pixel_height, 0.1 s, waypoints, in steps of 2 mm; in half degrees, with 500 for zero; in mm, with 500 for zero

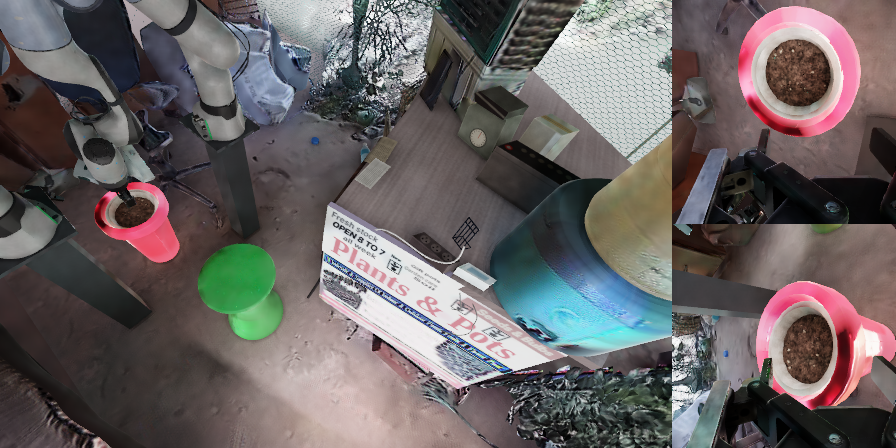R -903 1007 670, 74 62 26, -45 75 -48, 87. L -673 929 705, -34 89 29, 63 45 -63, 88. Camera 1540, 8 83 55, 100 -10 0

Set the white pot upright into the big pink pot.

R061210267499500500501 L122193304500500499501
